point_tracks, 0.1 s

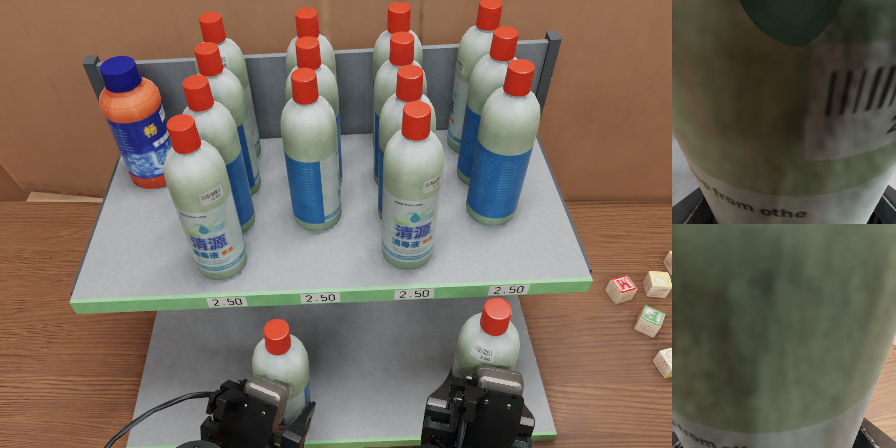R 156 177 632, 25 -58 77, 97 15 -20, 58. L -62 207 664, 40 -46 80, 91 29 -29, 57. Camera 793, -5 -67 -74
0: (470.4, 488.3, 0.539)
1: (442.7, 378.5, 0.640)
2: (514.7, 393.1, 0.624)
10: (225.4, 489.0, 0.569)
11: (312.9, 416.2, 0.653)
12: (253.3, 390.7, 0.675)

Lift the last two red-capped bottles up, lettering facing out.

0: (527.7, 472.1, 0.474)
1: (482.1, 354.9, 0.569)
2: (520.3, 355.3, 0.567)
10: (238.6, 461.4, 0.488)
11: (290.9, 353.2, 0.579)
12: (255.6, 350.2, 0.585)
